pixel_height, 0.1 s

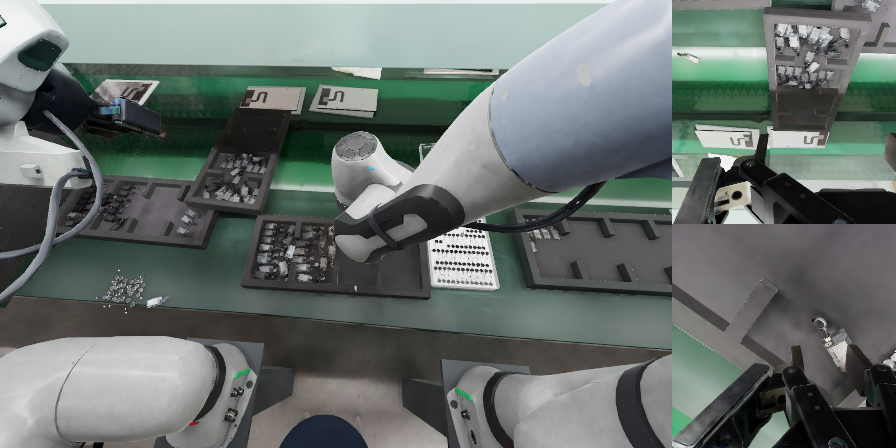R 34 663 327, 4 100 3, -83 5 -56, 38. L -330 303 334, 5 86 51, -100 2 8, 88. Camera 704, -3 88 47, 100 3 0

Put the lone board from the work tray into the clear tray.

R356233039498501501499 L139134400500500500501
